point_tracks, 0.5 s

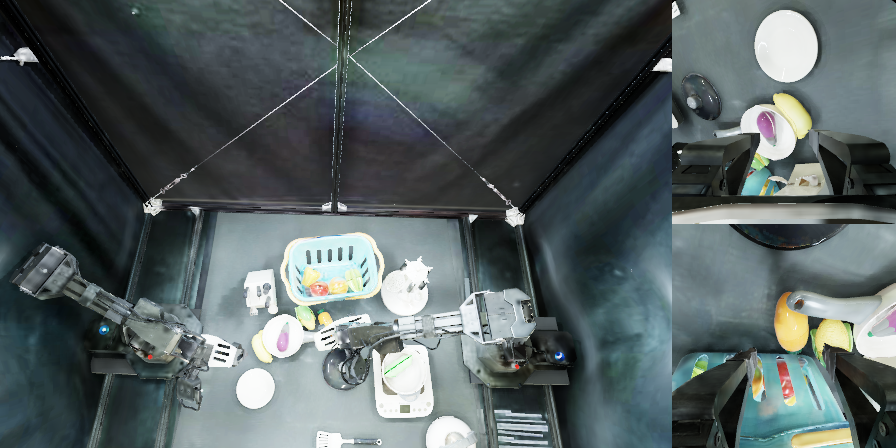R -7 279 1165, -24 16 96, -92 27 -27, 52. L -249 321 1058, 37 41 83, -89 -8 44, 44. Camera 1241, 3 -44 -90
0: (344.7, 329.1, 1.050)
1: (345.3, 321.2, 1.175)
2: (321.2, 330.0, 1.155)
10: (205.7, 344.4, 0.958)
11: (225.8, 350.1, 1.072)
12: (246.2, 355.7, 1.044)

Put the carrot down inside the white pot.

0: (341.8, 327.0, 1.099)
1: (342.2, 318.3, 1.224)
2: (319.2, 327.4, 1.204)
10: (205.8, 344.4, 0.958)
11: (225.8, 350.0, 1.072)
12: (246.4, 355.6, 1.044)
